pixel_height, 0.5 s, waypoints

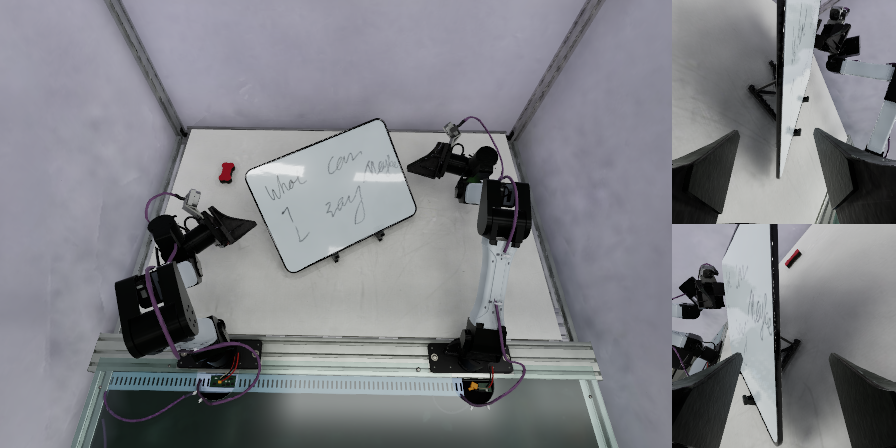R 225 829 679, -96 -5 28, 16 72 68, 83. L -229 813 474, 69 10 71, 49 -79 -37, 71. Camera 949, 0 86 50, 100 0 0

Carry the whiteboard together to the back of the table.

R388161130494495507501 L267206142510506487501
